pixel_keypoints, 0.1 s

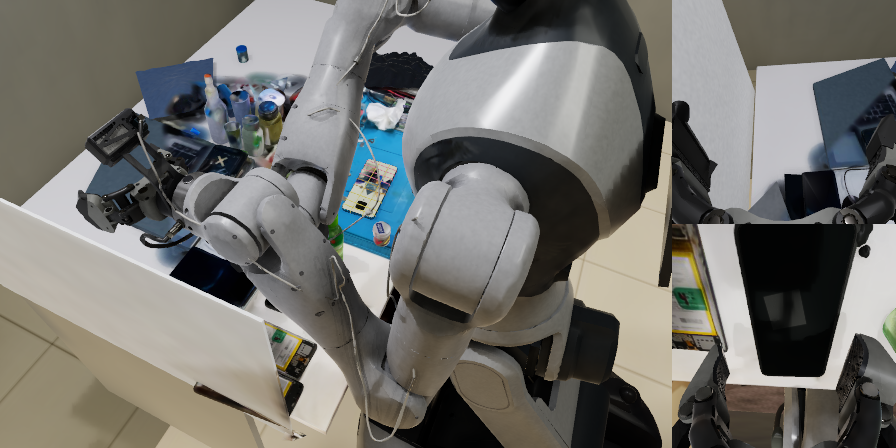R -52 128 948, -1 64 77, 37 -71 60, 90. L -308 -65 728, -85 -23 47, 48 -68 55, 121. Camera 868, 0 -62 -78

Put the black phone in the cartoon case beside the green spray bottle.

R470544499458640498484567501 L343457500316387500245482500
